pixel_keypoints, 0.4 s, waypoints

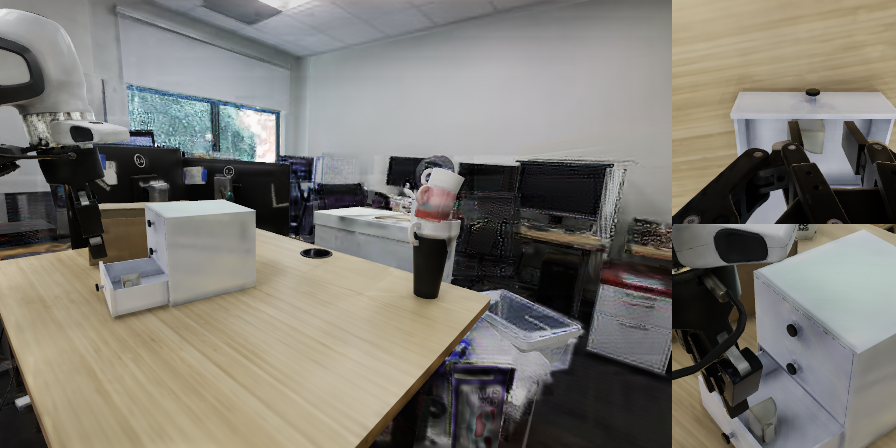R -407 41 554, 6 96 29, -64 -19 75, 35. Camera 277, 5 -98 -21

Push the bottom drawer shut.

R227486493249597492247579499
